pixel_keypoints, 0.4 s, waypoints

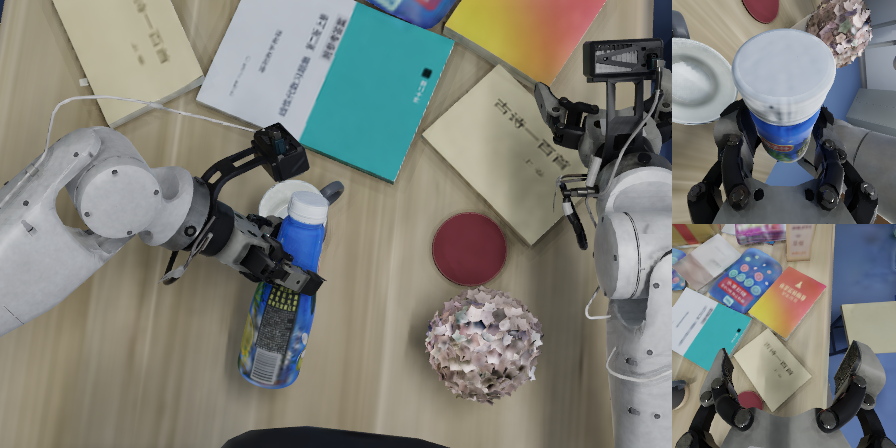R 272 -149 1109, -6 -73 68, 100 -6 2, 120. L -41 47 1146, 71 35 61, 44 45 -78, 61. Camera 1298, 0 -19 -98

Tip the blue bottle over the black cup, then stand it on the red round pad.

L400507499497571510486531480
